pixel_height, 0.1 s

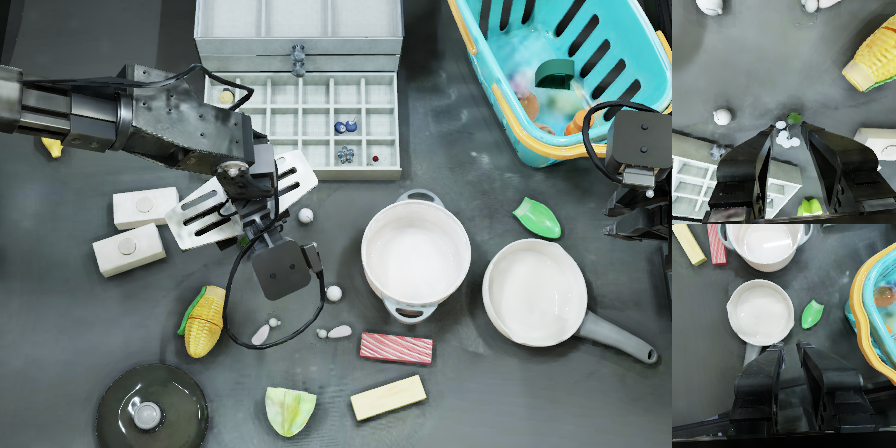R 271 704 278, -45 89 7, 16 0 99, 11. L -92 822 316, -4 100 0, -87 -3 -49, 24. Camera 850, 1 93 36, 100 -1 0

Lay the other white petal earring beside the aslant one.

R614221146500500500499 L251223040500500497476
